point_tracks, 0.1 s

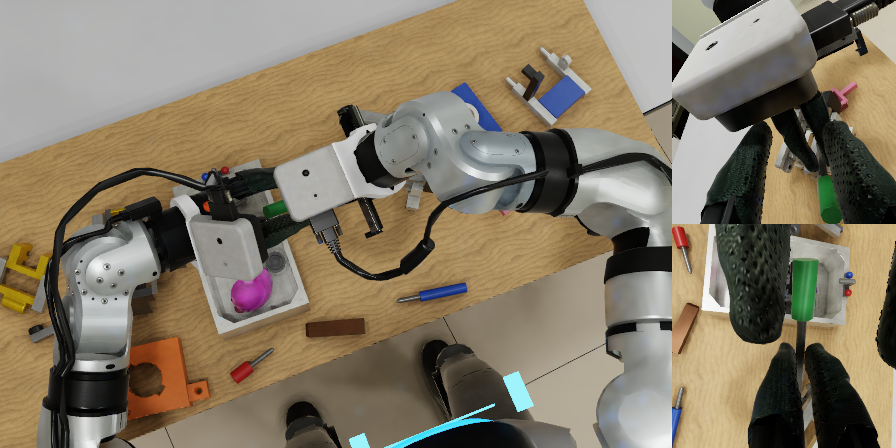R -19 -29 795, -54 25 80, -39 -92 3, 5. L -34 -25 741, 86 -35 37, 19 89 40, 30. Camera 951, 0 -26 -97
0: (390.9, 152.8, 0.699)
1: (321.6, 205.2, 0.795)
2: (311.4, 181.5, 0.796)
10: (171.2, 244.4, 0.697)
11: (303.3, 220.8, 0.751)
12: (291.4, 169.6, 0.731)

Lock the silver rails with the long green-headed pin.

0: (389.3, 152.5, 0.696)
1: (318.2, 202.3, 0.792)
2: (309.9, 183.0, 0.793)
10: (155.4, 252.3, 0.688)
11: (286.6, 221.9, 0.747)
12: (278.4, 174.7, 0.718)
